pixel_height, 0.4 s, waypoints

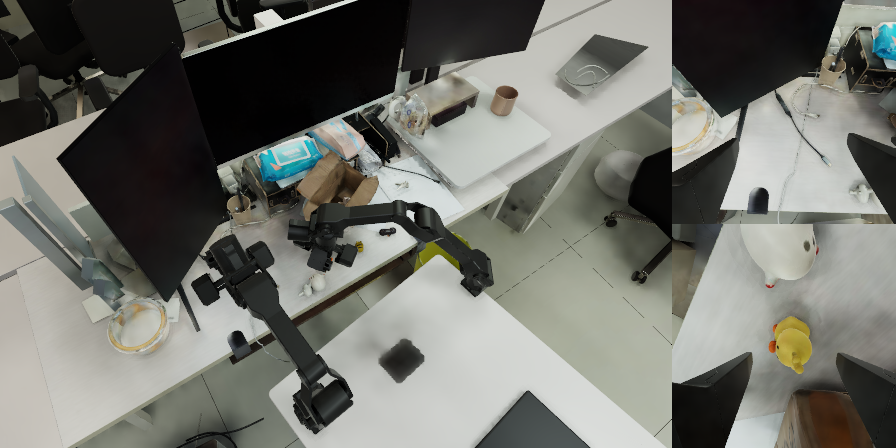R -32 1160 703, -4 98 21, -92 -11 37, 66. L -262 930 527, -45 66 60, 80 -2 61, 85. Camera 1230, 0 82 57, 100 0 0

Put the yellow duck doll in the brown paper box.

R325256044500500500499 L227267300
